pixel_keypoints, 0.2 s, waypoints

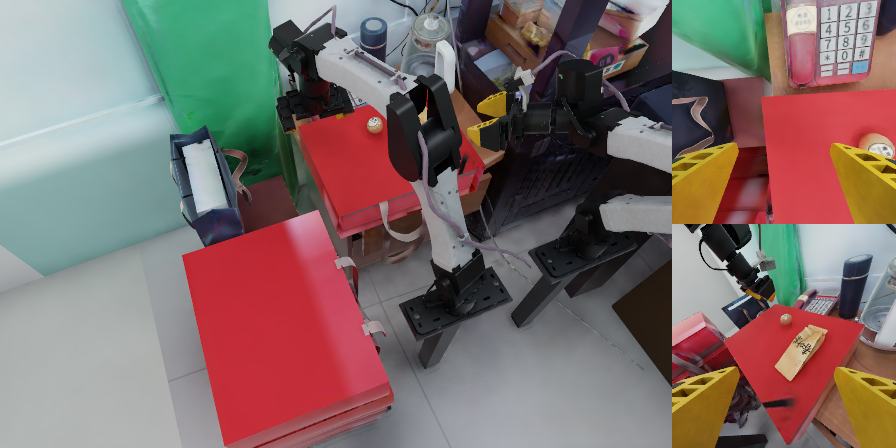R 285 -209 950, -89 -8 44, 39 -62 68, 94. L -44 -221 1011, -3 26 96, 95 -30 11, 93. Camera 916, -4 -51 -86

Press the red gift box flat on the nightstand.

L479297482505326487451348486
